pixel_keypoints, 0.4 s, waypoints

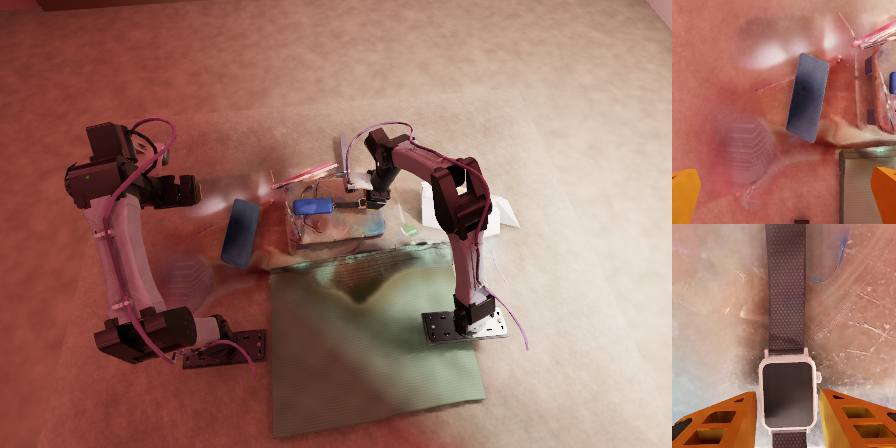R 97 -71 1077, -30 50 81, -10 -86 50, 32. L -361 -63 768, -4 0 100, 99 -11 4, 93. Camera 948, -2 -46 -89

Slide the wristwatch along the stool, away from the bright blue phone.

R552428490534470495531455486 L306449500
